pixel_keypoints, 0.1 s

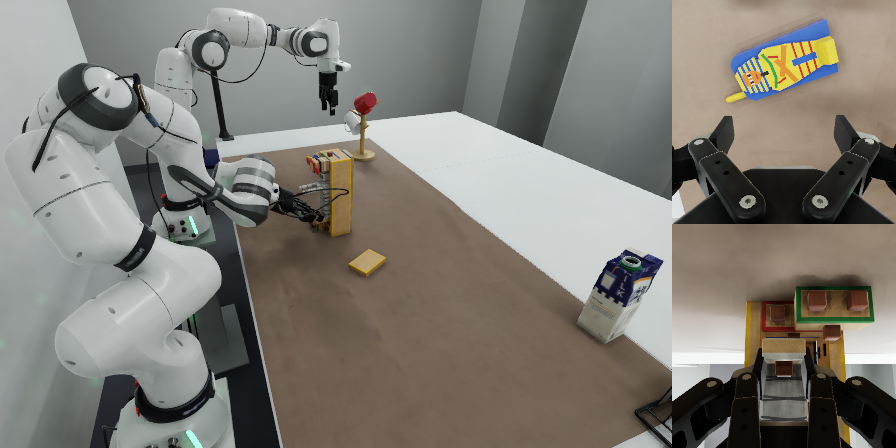R -58 -26 1140, 76 31 58, -40 -49 78, 31. L -33 -472 1531, 0 85 53, 39 49 -78, 87. Camera 647, 0 -85 -53

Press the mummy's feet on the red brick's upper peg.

R452468511485489521482484500 L492290500
